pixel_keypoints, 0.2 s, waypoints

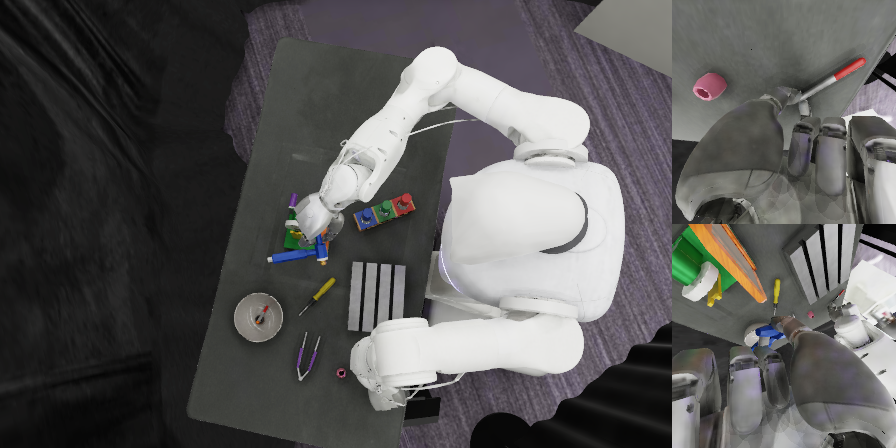R -42 42 1212, 4 39 92, 99 -16 3, 13, tips -47 -78 195, -46 -99 193, -28 -72 101, -7 -73 95, 13 -82 86. L 124 452 1328, 14 10 98, 54 83 -17, 5, tips -42 82 189, -42 95 189, -26 75 101, -7 77 96, 12 80 85. Camera 1402, 0 -21 -98

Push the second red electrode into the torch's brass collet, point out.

R483491508481525504489524504t500500500i500500500m500500500 L542761478547746480544739479t500500500m500500500
